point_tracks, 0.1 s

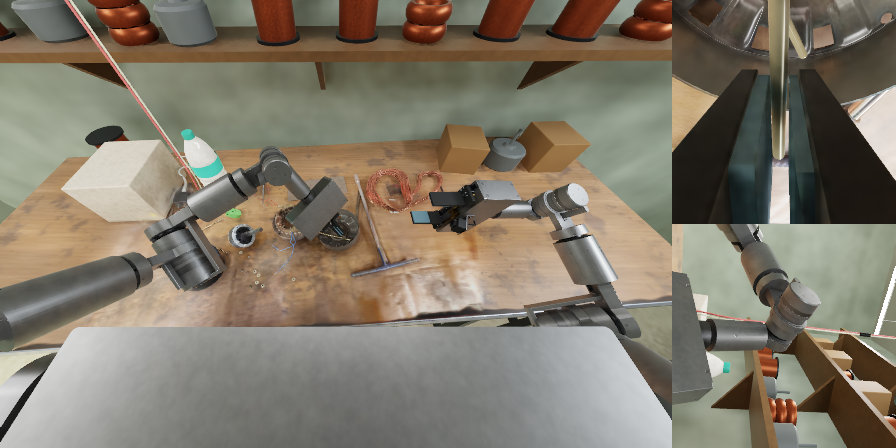R 191 -32 459, -98 1 -19, 17 -43 -88, 68. L 6 21 646, 51 57 65, 67 -74 13, 4. Base. Head 0 54. Camera 633, -1 -58 -82
0: (474.9, 209.3, 0.482)
1: (416.1, 218.5, 0.497)
2: (438.5, 197.9, 0.420)
10: (314.9, 205.8, 0.568)
11: (340.5, 228.0, 0.647)
12: (335.2, 233.9, 0.644)
base: (0.000, 0.000, 0.000)
head: (0.000, 0.949)

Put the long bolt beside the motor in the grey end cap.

10: (322.0, 204.2, 0.574)
11: (346.7, 225.2, 0.655)
12: (342.5, 230.3, 0.653)
head: (0.000, 0.948)
